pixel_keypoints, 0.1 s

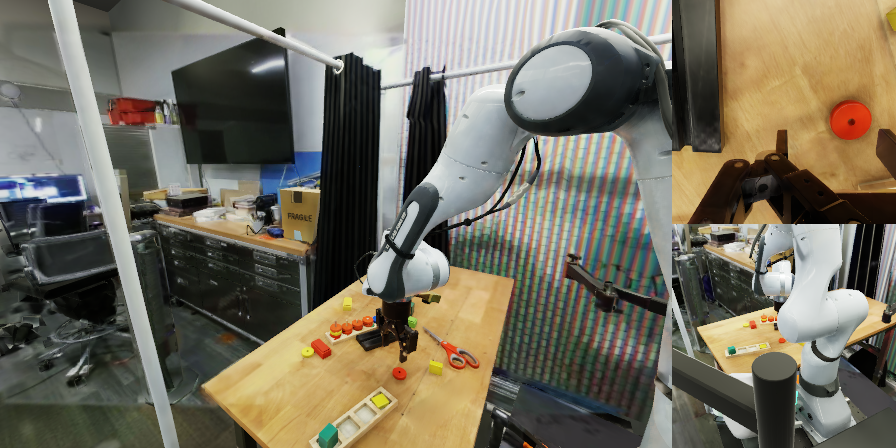R 157 345 733, 1 97 23, 48 19 -86, 65. Camera 563, -1 -97 -23

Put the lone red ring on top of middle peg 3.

R566637463555686463574713469
